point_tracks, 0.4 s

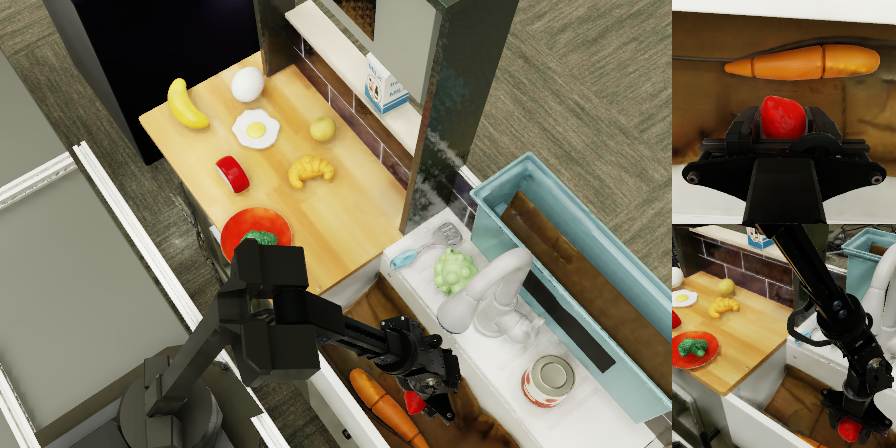R 105 214 890, 6 42 91, -63 -69 36, 31. Camera 993, 0 -46 -89
0: (425.4, 373.1, 0.781)
1: (434.2, 411.0, 0.881)
2: (406.4, 379.3, 0.899)

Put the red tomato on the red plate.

0: (413.2, 374.0, 0.736)
1: (425.0, 408.5, 0.838)
2: (405.2, 379.7, 0.853)
